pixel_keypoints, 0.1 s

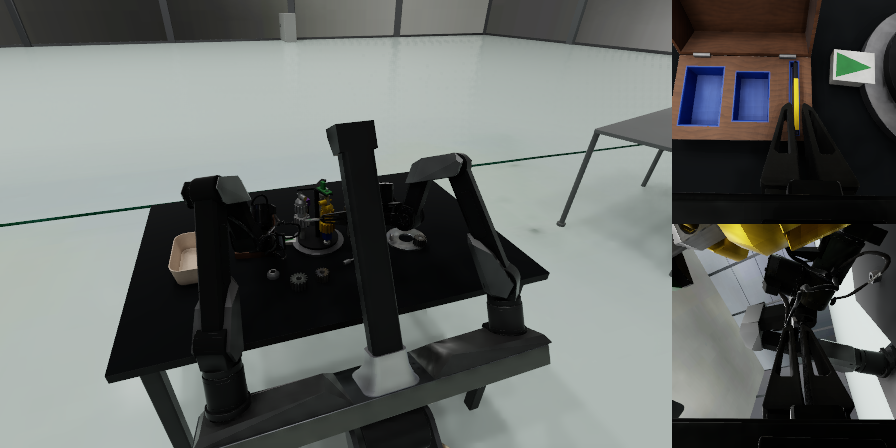R -31 -16 995, -99 3 -13, 0 98 20, 3. L -209 64 1113, -8 11 99, 99 -5 9, 7. Camera 680, 0 -85 -53

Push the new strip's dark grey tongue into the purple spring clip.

R530488502489486496489493496 L430528500439530500428532499
